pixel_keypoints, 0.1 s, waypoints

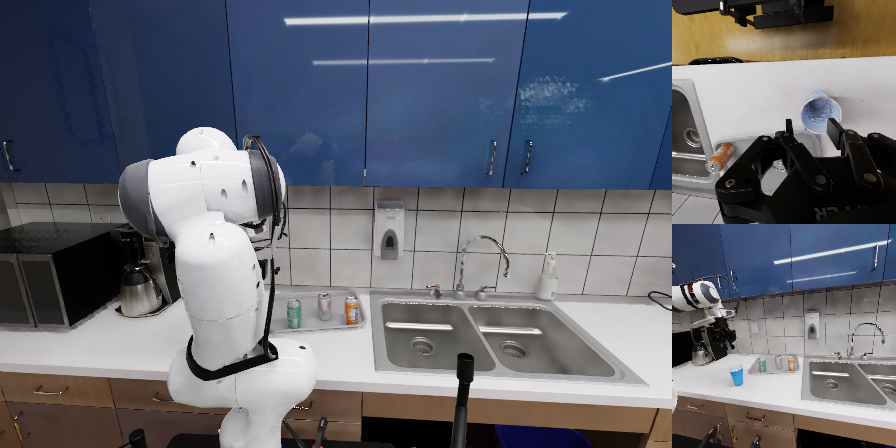R -262 208 988, 20 94 28, -98 16 14, 45. Camera 736, 0 -96 -27

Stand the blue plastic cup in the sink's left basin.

R388581574413621568399630566
